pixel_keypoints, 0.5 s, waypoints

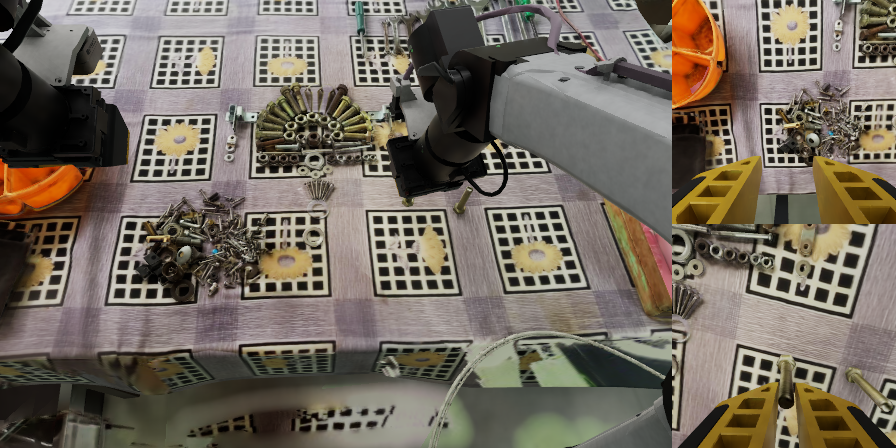R 105 -56 562, -9 22 97, 97 -22 14, 10. L -249 -72 434, -3 18 98, 100 -2 4, 34. Camera 546, 3 -47 -88

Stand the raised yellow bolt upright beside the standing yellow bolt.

R608394525572451519585447517 L170310499285392500227393499
